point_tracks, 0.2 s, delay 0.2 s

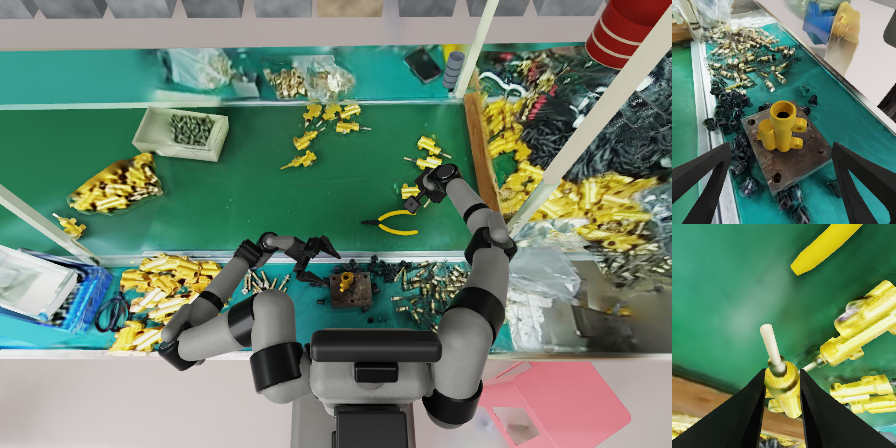R 314 -93 1324, 25 28 93, -65 -66 37, 27. L -15 128 1162, 83 52 18, -41 81 -42, 84. Camera 1196, -1 -46 -89
0: (433.1, 180.7, 1.212)
1: (439.6, 199.6, 1.315)
2: (428.9, 190.3, 1.332)
10: (294.2, 247.8, 1.140)
11: (322.8, 285.7, 1.140)
12: (338.3, 254.0, 1.184)

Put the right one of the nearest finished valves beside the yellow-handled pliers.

0: (414.2, 182.2, 1.200)
1: (417.9, 196.5, 1.311)
2: (412.6, 193.1, 1.317)
10: (293.9, 247.4, 1.139)
11: (322.5, 285.3, 1.140)
12: (337.9, 253.6, 1.184)
